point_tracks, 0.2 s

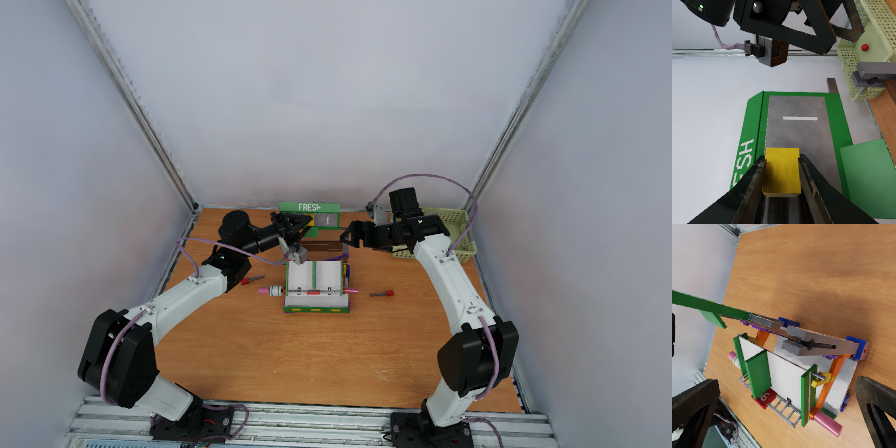R 53 46 770, -67 16 72, 74 17 65, 91. L -73 -7 738, 87 -37 33, -3 63 77, 20. Camera 895, 0 -63 -77
0: (390.6, 234.9, 0.683)
1: (340.5, 237.9, 0.734)
2: (368.6, 243.4, 0.806)
10: (265.1, 238.7, 0.699)
11: (308.6, 226.0, 0.754)
12: (307.9, 216.4, 0.723)

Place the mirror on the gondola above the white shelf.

0: (390.6, 235.0, 0.684)
1: (340.4, 238.0, 0.734)
2: (368.7, 243.5, 0.807)
10: (270.2, 244.9, 0.706)
11: (312.9, 229.0, 0.752)
12: (312.4, 224.3, 0.736)
